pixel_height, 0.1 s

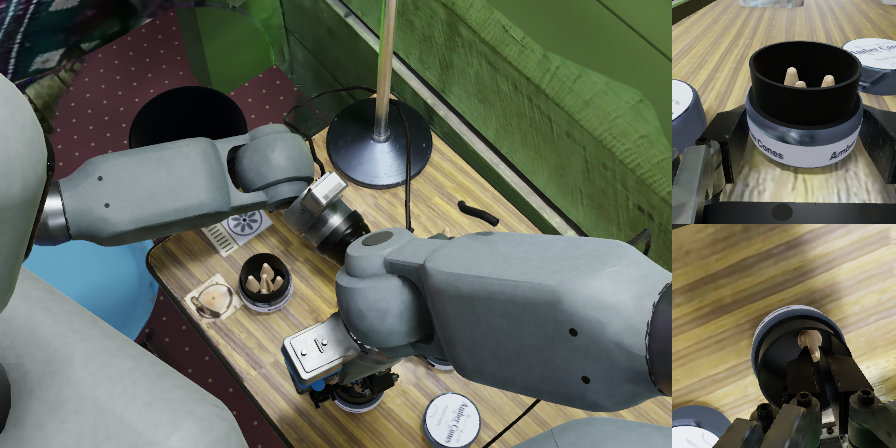R 17 923 273, -10 99 7, -46 -11 88, 8. L 131 946 318, 70 27 -66, -69 1 -73, 62. Camera 960, 0 89 45, 100 0 0

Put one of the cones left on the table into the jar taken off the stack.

R352374035500500500493 L446342014500500500493
